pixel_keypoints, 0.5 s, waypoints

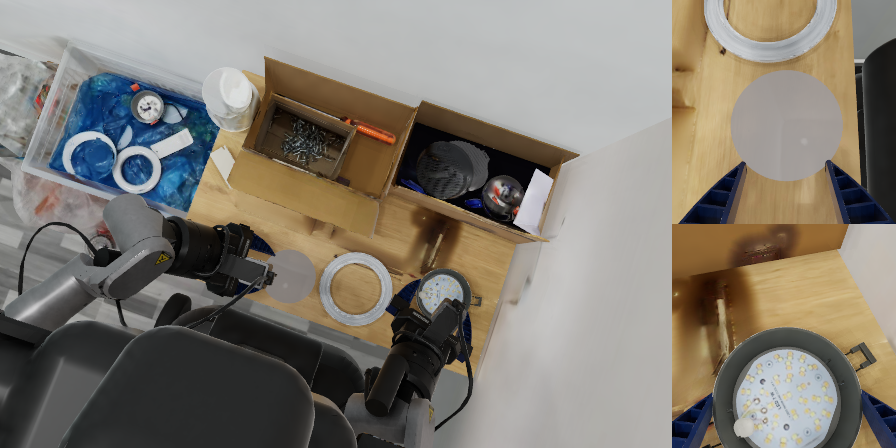R 187 140 1167, 38 -52 76, 82 56 -3, 98. L -131 80 1155, 55 23 80, -29 95 -7, 54. Camera 1199, 1 -7 -100

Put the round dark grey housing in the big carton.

R584682500580593500626640500 L380548500417616499437518501
